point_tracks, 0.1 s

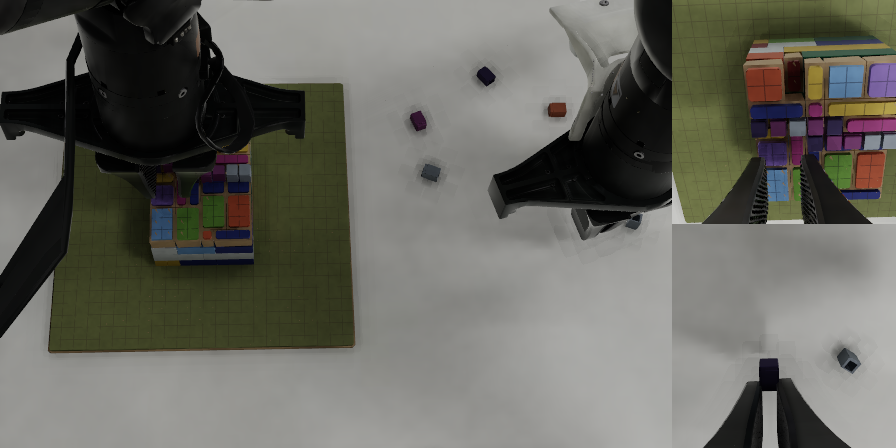R 164 -8 707, -5 42 91, 95 -24 17, 6. L -103 -31 678, -5 43 90, 100 -1 6, 14. Camera 680, 4 -41 -91
0: (654.0, 116.6, 0.598)
1: (575.7, 217.1, 0.705)
2: (613.4, 207.1, 0.709)
10: (145.7, 62.0, 0.569)
11: (195.3, 172.5, 0.679)
12: (138.1, 172.9, 0.677)

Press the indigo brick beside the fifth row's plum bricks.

0: (654.0, 116.6, 0.598)
1: (579.4, 216.2, 0.705)
2: (609.8, 208.1, 0.709)
10: (150.7, 61.3, 0.573)
11: (198.5, 171.2, 0.682)
12: (143.0, 171.7, 0.680)
